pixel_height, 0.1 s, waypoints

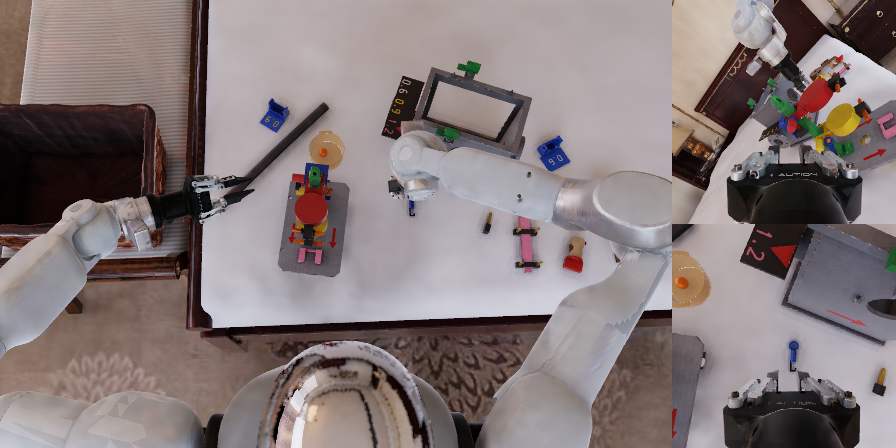R 172 1189 447, 7 99 14, 100 -7 3, 22. L -156 1053 417, 89 26 38, 7 74 -66, 24. Camera 1278, 1 95 31, 100 -1 0

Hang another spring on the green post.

R413201050494505497499 L248182225490504497501
